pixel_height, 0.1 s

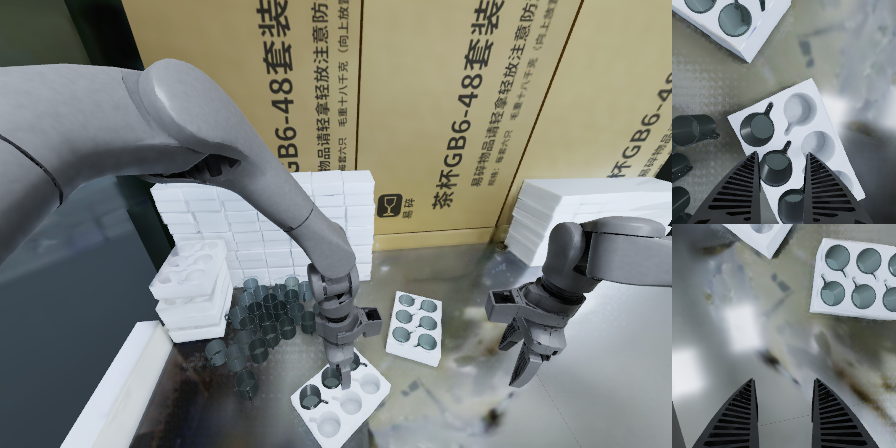R 387 595 335, 0 100 1, 22 -1 98, 74. L 11 680 364, 4 100 3, 25 2 -97, 62. Base. Camera 778, 0 55 84, 100 0 0

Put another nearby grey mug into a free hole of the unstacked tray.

R510364182500500500499 L356353100507474487501
